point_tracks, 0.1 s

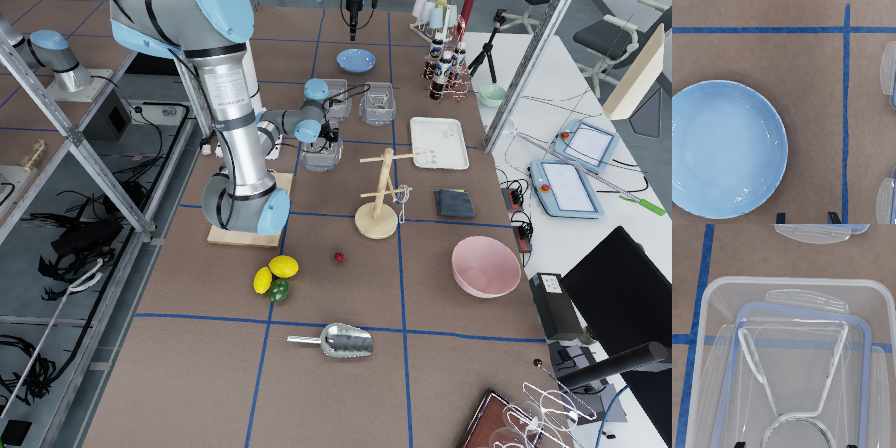R -60 -317 1377, 1 36 93, 100 7 -4, 69. L 77 -859 1572, -1 57 82, -6 82 -57, 31. Camera 1002, 1 -57 -82
0: (319.4, 126.1, 1.265)
1: (310.0, 144.1, 1.378)
2: (332.1, 145.4, 1.375)
10: (354.4, 7.4, 1.474)
11: (352.8, 38.8, 1.558)
12: (353.1, 33.2, 1.587)

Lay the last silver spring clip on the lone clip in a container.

0: (319.9, 116.9, 1.217)
1: (310.1, 136.5, 1.330)
2: (333.0, 138.0, 1.327)
10: (354.3, 7.4, 1.474)
11: (352.7, 38.8, 1.558)
12: (353.1, 33.2, 1.587)
